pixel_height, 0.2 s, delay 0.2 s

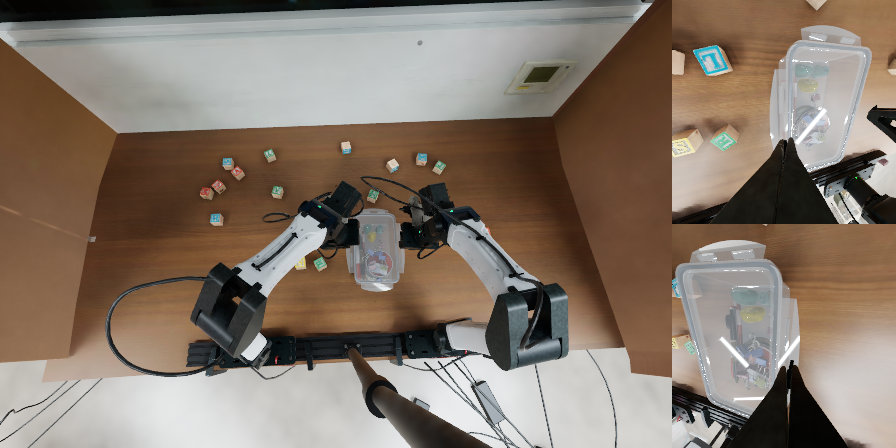R 196 818 264, -30 95 11, 96 29 3, 0. L 36 791 259, 30 95 8, 95 -30 1, 0. Camera 918, 0 93 36, 100 0 0

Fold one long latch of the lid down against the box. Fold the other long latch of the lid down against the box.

L350244107499502498500
